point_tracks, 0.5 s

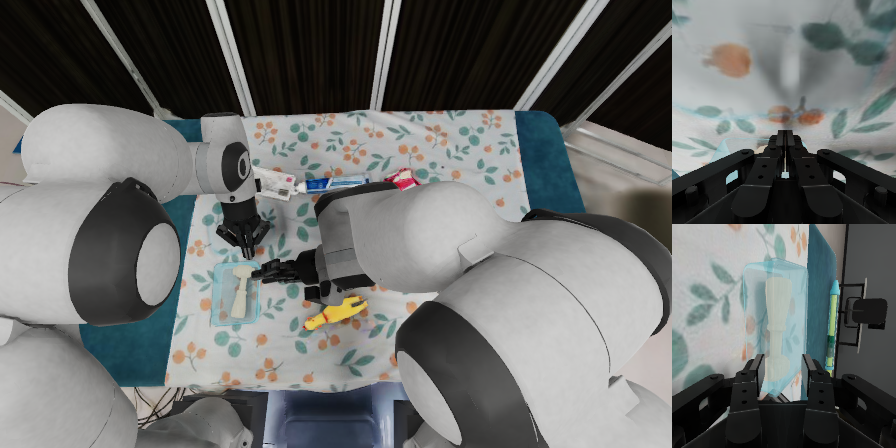R -164 120 825, -90 22 38, -44 -31 -84, 34. L -212 67 877, 4 85 52, 99 -9 6, 1. Camera 869, 1 -37 -93
0: (309.9, 267.5, 0.779)
1: (271.0, 278.8, 0.847)
2: (256.8, 274.3, 0.802)
10: (239.6, 208.3, 0.815)
11: (253.0, 251.2, 0.878)
12: (244.2, 252.0, 0.876)

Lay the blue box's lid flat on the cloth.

0: (307.0, 267.1, 0.793)
1: (269.2, 278.3, 0.862)
2: (255.0, 273.8, 0.816)
10: (237.0, 205.9, 0.816)
11: (250.8, 249.4, 0.877)
12: (242.5, 250.2, 0.876)
